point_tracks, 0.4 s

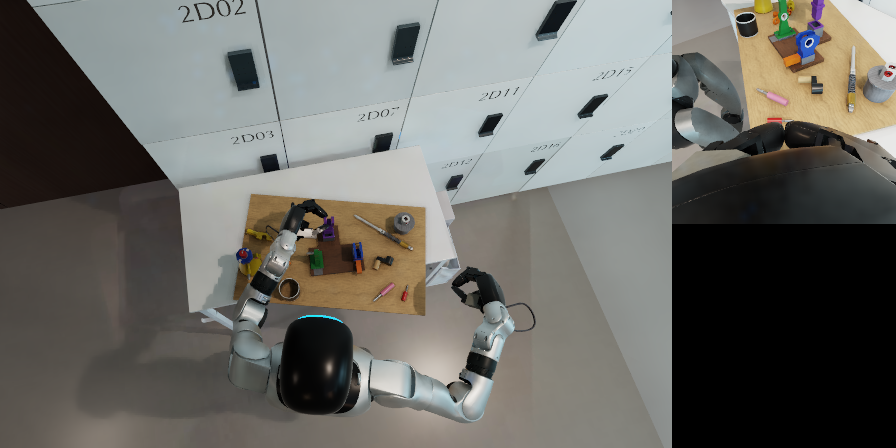R 301 161 1040, -79 0 61, 31 -86 41, 0, tips -25 84 130, -23 89 123, -55 42 57. L -29 -8 1116, 96 -1 27, -10 -94 34, 19, tips 25 68 127, 30 97 126, 56 43 50. Camera 1181, 1 -36 -93
0: (503.9, 292.3, 0.967)
1: (453.9, 291.2, 1.036)
2: (455.4, 284.0, 1.044)
3: (-0.025, 0.084, 0.130)
4: (-0.023, 0.089, 0.123)
5: (-0.055, 0.042, 0.057)
10: (281.3, 221.3, 1.083)
11: (324.6, 214.4, 1.123)
12: (326.0, 227.8, 1.110)
13: (0.025, 0.068, 0.127)
14: (0.030, 0.097, 0.126)
15: (0.056, 0.043, 0.050)

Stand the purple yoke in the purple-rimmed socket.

0: (503.8, 292.2, 0.967)
1: (453.8, 291.2, 1.036)
2: (455.3, 283.9, 1.044)
10: (279.7, 224.0, 1.094)
11: (323.4, 218.5, 1.124)
12: (324.2, 225.3, 1.117)
